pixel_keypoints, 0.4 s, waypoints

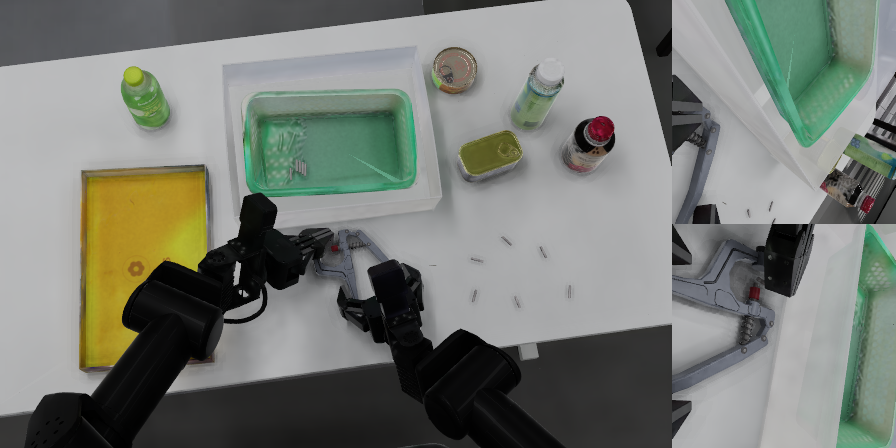R 59 88 1385, -27 -51 82, 93 -34 10, 94. L -20 25 1379, 74 -29 60, 65 54 -54, 3. Camera 1368, 0 -27 -96

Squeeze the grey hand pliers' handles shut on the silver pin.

R562650497510597497564566496 L429559500491528501484519499
